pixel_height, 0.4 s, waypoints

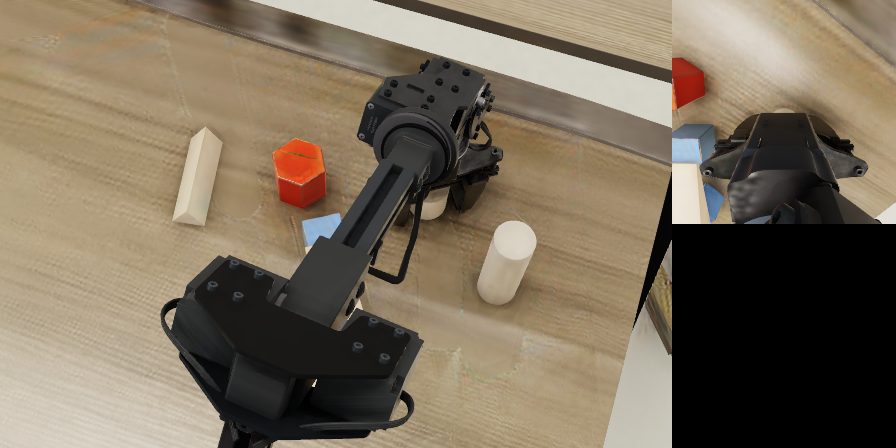R 72 737 351, -1 100 -1, 97 1 26, 40. Camera 750, 0 91 41, 100 0 0

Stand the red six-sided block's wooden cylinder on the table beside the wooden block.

R436165075500500500510
